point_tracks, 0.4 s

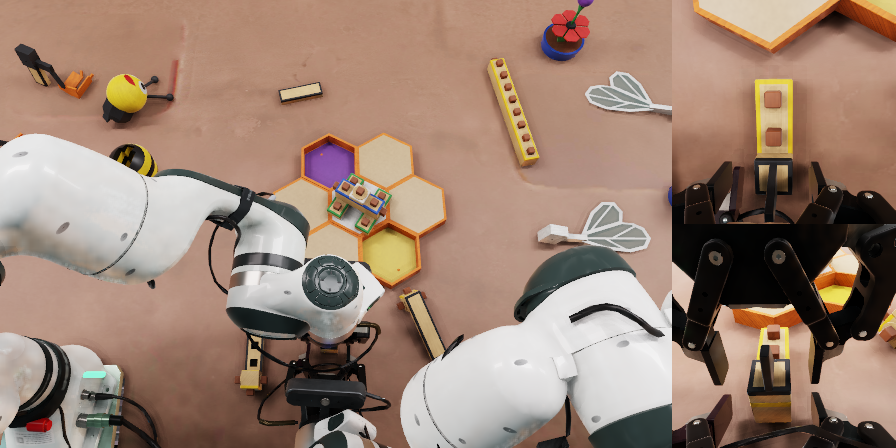R -14 232 1008, 5 -61 79, 100 5 -2, 70. L -15 208 986, 0 38 92, 100 5 -2, 69. Camera 1042, -2 -36 -93
0: (324.4, 405.7, 0.913)
1: (304.6, 347.8, 1.009)
2: (352.8, 350.5, 1.007)
10: (327.1, 324.7, 0.875)
11: (352.5, 340.3, 0.985)
12: (303.5, 337.4, 0.987)

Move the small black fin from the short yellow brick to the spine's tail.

0: (324.4, 405.7, 0.913)
1: (316.0, 348.4, 1.008)
2: (341.4, 349.8, 1.007)
10: (327.1, 325.2, 0.875)
11: (340.6, 339.8, 0.985)
12: (315.3, 338.3, 0.986)
